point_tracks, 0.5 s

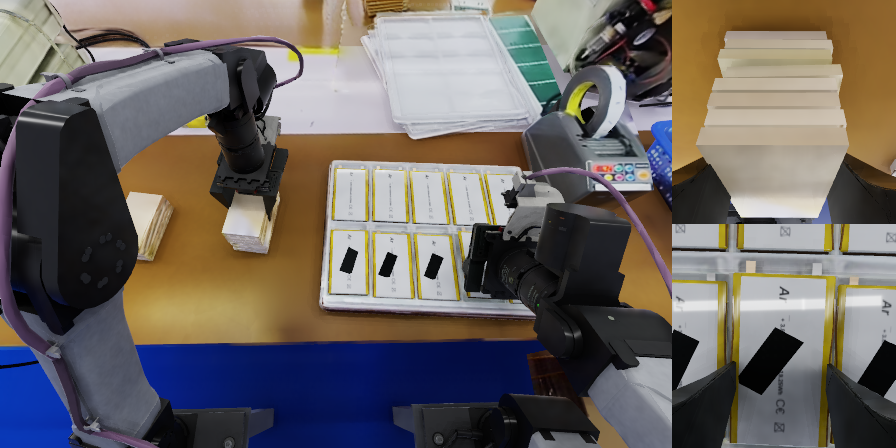R 239 65 528, 2 -28 96, 100 4 -1, 59. L -144 -25 573, -1 49 87, 99 11 -5, 56. Camera 551, 0 -46 -89
0: (525.3, 303.5, 0.413)
1: (460.7, 264.0, 0.528)
2: (510.4, 265.8, 0.527)
10: (235.3, 164.9, 0.468)
11: (274.5, 211.8, 0.571)
12: (231.3, 207.2, 0.575)

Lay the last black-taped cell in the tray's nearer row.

0: (525.2, 303.5, 0.413)
1: (455.5, 263.9, 0.528)
2: (515.1, 266.0, 0.527)
10: (236.3, 164.4, 0.468)
11: (284.1, 212.3, 0.570)
12: (223.6, 205.8, 0.575)
